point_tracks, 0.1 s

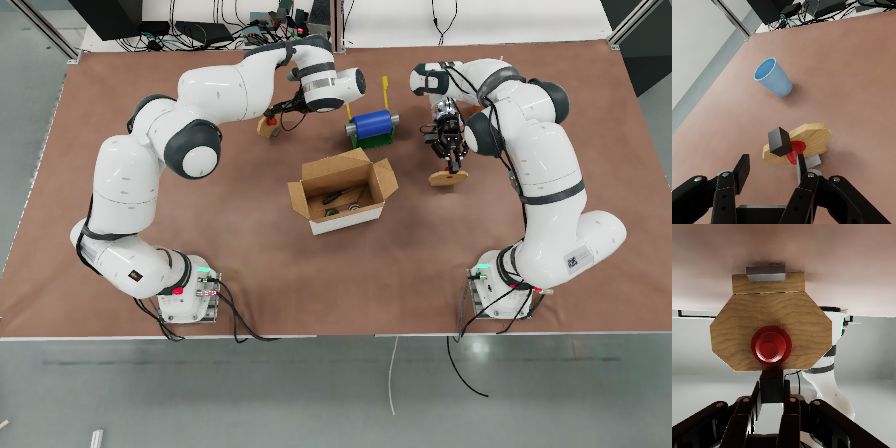R 399 -199 1025, 5 96 -27, 100 -4 4, 25. L -199 -398 1066, -77 -2 64, 60 -38 70, 56. Camera 1051, -1 -30 -95
0: (449.2, 133.5, 1.056)
1: (448.0, 165.2, 1.024)
2: (461.1, 164.8, 1.025)
10: (303.1, 102.2, 0.989)
11: (287.0, 109.1, 1.093)
12: (271.2, 111.7, 1.039)

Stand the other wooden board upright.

0: (451.8, 131.1, 1.049)
1: (454.1, 162.4, 1.013)
2: (460.2, 162.1, 1.013)
10: (303.1, 102.3, 0.989)
11: (287.0, 109.1, 1.093)
12: (271.1, 111.7, 1.039)
